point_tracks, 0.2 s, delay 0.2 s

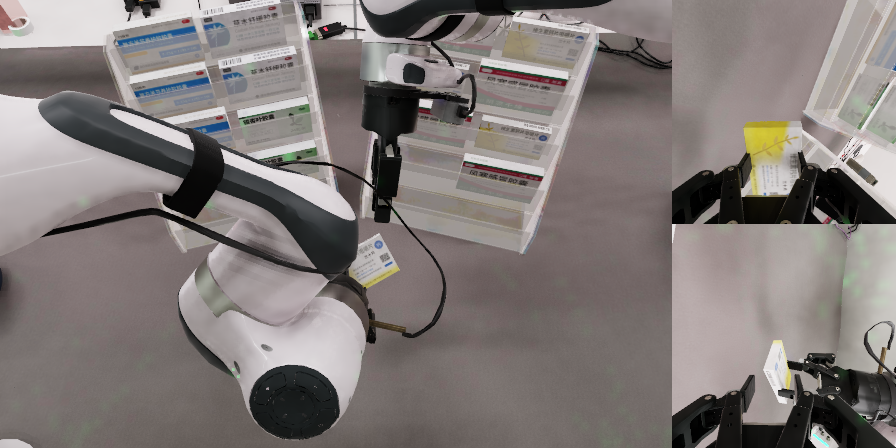R 64 -20 688, -6 95 32, -2 32 -95, 50. L 21 75 707, 15 -18 97, -49 -87 -9, 56. Camera 799, -4 -52 -86
0: (388.6, 126.0, 0.649)
1: (379.1, 203.5, 0.721)
2: (382.2, 217.6, 0.655)
10: (338.0, 302.9, 0.590)
11: (337.4, 252.8, 0.703)
12: (362.3, 297.0, 0.710)

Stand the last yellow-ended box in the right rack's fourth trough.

0: (388.7, 125.9, 0.649)
1: (379.2, 203.4, 0.721)
2: (382.3, 217.6, 0.655)
10: (347.7, 289.3, 0.589)
11: (357.8, 231.5, 0.692)
12: (365.6, 279.7, 0.711)
